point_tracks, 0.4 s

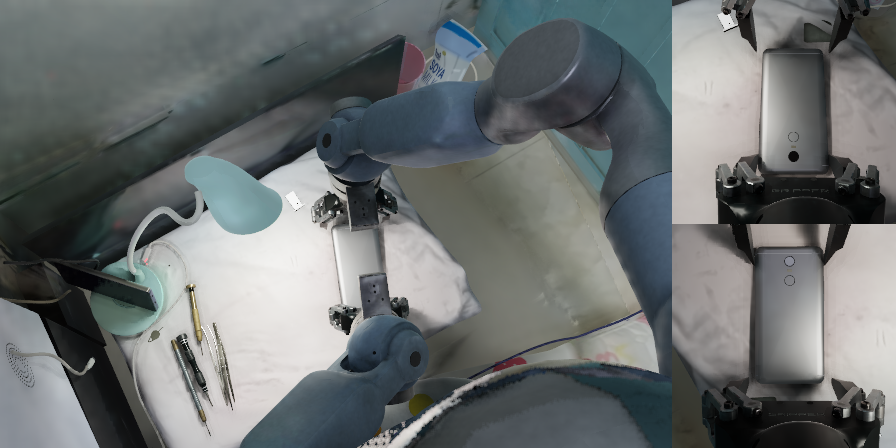R 30 1 1277, 1 35 94, -99 12 -4, 90. L 47 128 1248, -6 -11 99, 99 -13 4, 77. Camera 1305, 0 -30 -95
0: (355.1, 197.1, 1.165)
1: (386.5, 220.5, 1.279)
2: (321.0, 228.4, 1.275)
10: (372.7, 320.3, 1.129)
11: (394.5, 299.2, 1.250)
12: (335.5, 306.9, 1.246)

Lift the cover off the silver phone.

0: (355.6, 204.5, 1.164)
1: (387.1, 227.4, 1.279)
2: (321.4, 235.4, 1.275)
10: (372.7, 320.3, 1.129)
11: (387.9, 300.0, 1.249)
12: (342.2, 306.0, 1.246)
